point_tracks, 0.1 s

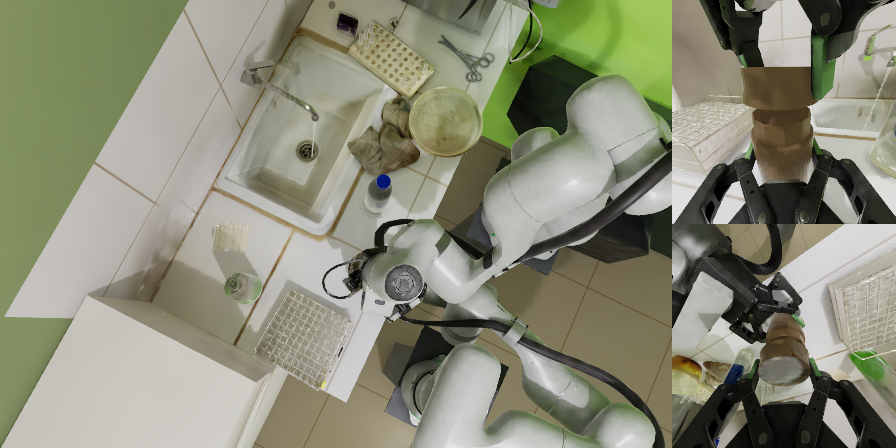R 71 98 1379, -15 -3 99, -81 58 -11, 77. L 61 115 1465, -97 -23 9, 24 -96 17, 81. Camera 1526, 0 -17 -99
0: (376.6, 270.5, 1.260)
1: (381.9, 253.3, 1.384)
2: (349.4, 277.2, 1.374)
10: (406.5, 280.6, 1.455)
11: (364.6, 250.3, 1.474)
12: (355.4, 289.0, 1.457)

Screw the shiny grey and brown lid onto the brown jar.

0: (374.0, 271.5, 1.275)
1: (372.7, 259.0, 1.396)
2: (354.1, 272.8, 1.391)
10: (407.1, 280.6, 1.457)
11: (363.4, 258.0, 1.474)
12: (357.9, 281.3, 1.463)
